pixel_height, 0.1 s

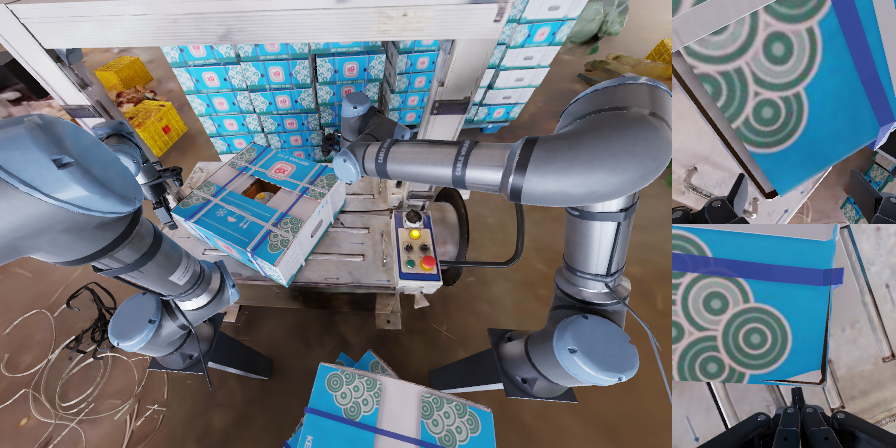R 24 614 653, -5 99 12, 40 -9 91, 0. L -572 617 484, 2 98 -21, 56 -18 -81, 88. Camera 757, -3 80 60, 100 4 0

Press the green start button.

R350182145500500500500 L172221143500500500500
